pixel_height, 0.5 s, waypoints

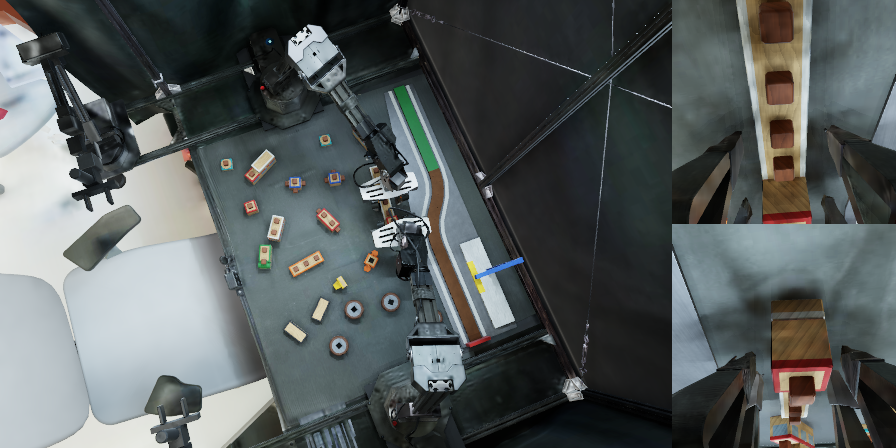R 164 1313 269, -10 92 37, -97 0 -25, 49. L 151 1326 321, 4 99 -14, 97 -1 26, 50. Camera 1349, 1 98 20, 100 -1 0

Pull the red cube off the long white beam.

R392222032500499500458 L386205015501500501458
